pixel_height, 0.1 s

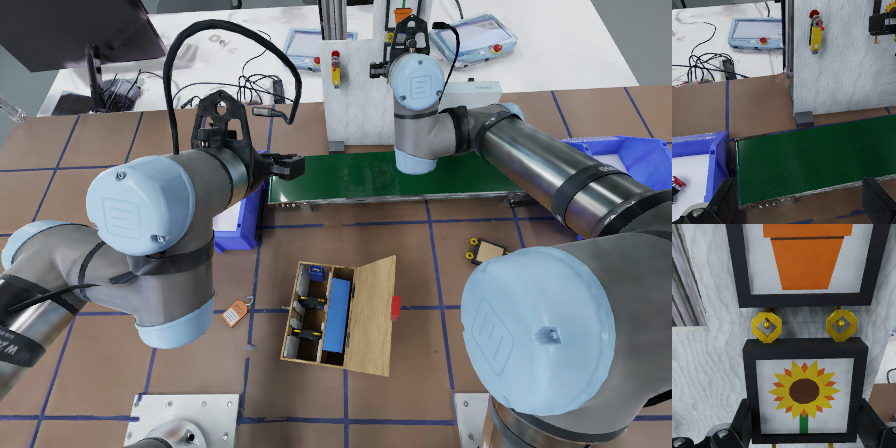R 118 527 651, 3 57 82, 100 0 -3, 72. L -141 436 332, 11 71 70, 99 0 -16, 88. Camera 814, -5 91 41, 100 6 0

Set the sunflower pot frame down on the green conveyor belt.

R398068293501500500488 L270156379
